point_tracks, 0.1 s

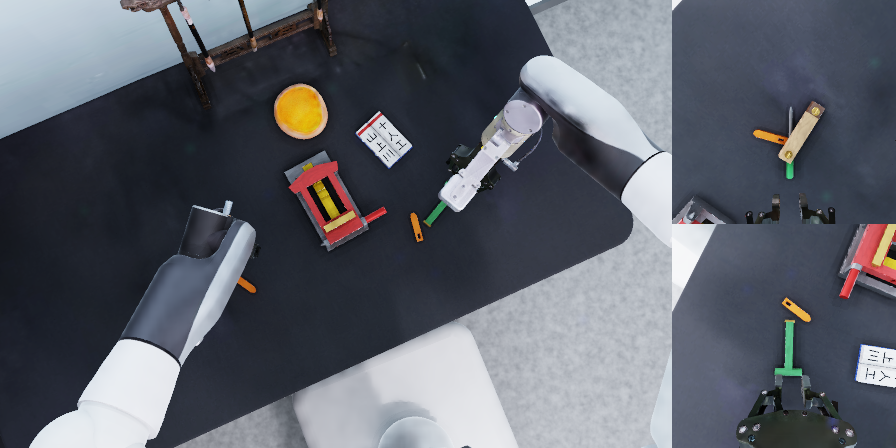R 219 -73 1211, -26 40 88, -76 -64 7, 23. L -174 36 1197, 1 7 100, -96 -28 3, 23. Camera 1274, 0 -12 -99
0: (493.6, 147.6, 1.105)
1: (471.6, 189.7, 1.209)
2: (452.4, 173.9, 1.212)
10: (222.9, 242.2, 1.077)
11: (222.6, 241.5, 1.198)
12: (246.8, 248.7, 1.197)

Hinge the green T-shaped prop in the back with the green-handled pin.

0: (494.5, 148.1, 1.106)
1: (472.8, 190.5, 1.210)
2: (453.0, 174.2, 1.213)
10: (218.1, 241.9, 1.075)
11: (218.6, 241.4, 1.195)
12: (242.7, 249.5, 1.194)
